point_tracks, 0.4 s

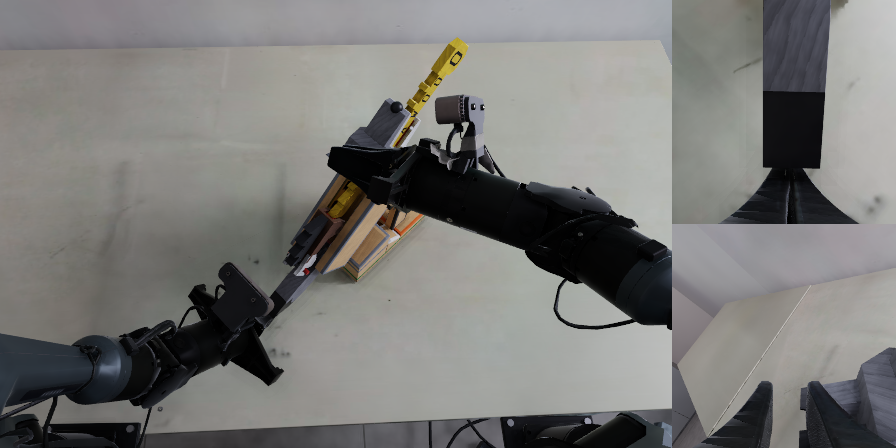R 13 -69 505, -87 -34 35, 43 -20 88, 18. L -103 139 700, 42 -4 91, 70 65 -30, 0. Camera 717, 2 -44 -90
0: (459.4, 194.4, 0.463)
1: (340.4, 159.3, 0.489)
2: (355.3, 156.5, 0.522)
10: (209.3, 342.3, 0.591)
11: (268.7, 325.3, 0.697)
12: (259.6, 315.5, 0.703)

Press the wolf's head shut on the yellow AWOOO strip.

0: (457.3, 202.0, 0.468)
1: (340.4, 167.2, 0.497)
2: (355.6, 164.3, 0.529)
10: (195.4, 344.7, 0.555)
11: (264.3, 320.3, 0.657)
12: (254.6, 309.9, 0.663)
